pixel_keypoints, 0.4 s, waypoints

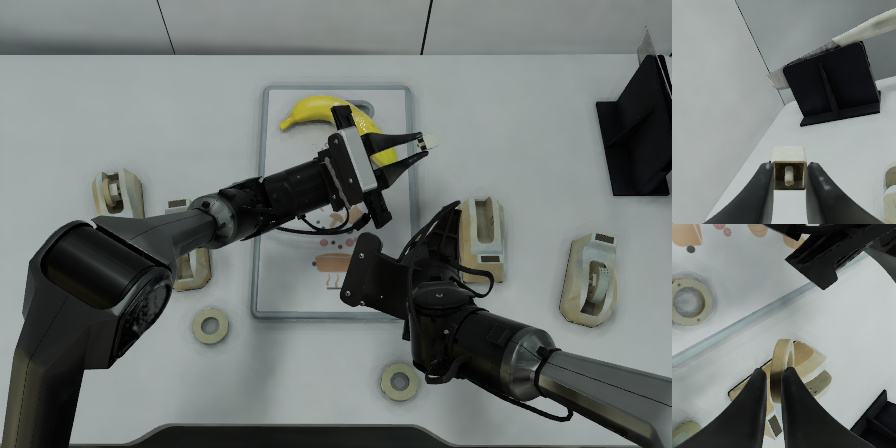R 106 36 802, 7 -26 96, 26 -93 -27, 7. L 97 -95 841, 90 -35 26, 36 93 3, 17. Camera 875, 0 -41 -91

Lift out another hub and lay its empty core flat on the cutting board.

R500657575502599560503577561 L491435500581397500575375500
